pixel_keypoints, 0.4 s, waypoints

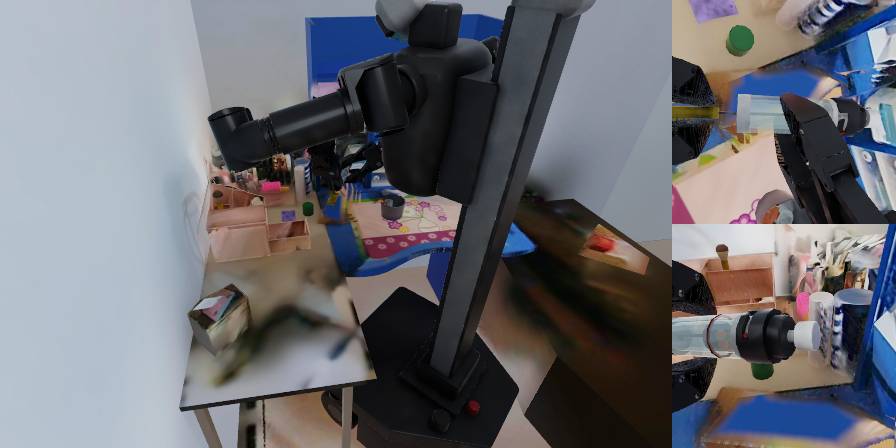R 15 -169 1314, -82 45 36, 58 66 48, 38. L -7 -120 1256, 16 42 90, 96 16 -24, 11. Camera 795, 0 -81 -58

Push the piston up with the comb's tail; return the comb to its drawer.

R533403499503426506506432492 L493415503501445504496443502
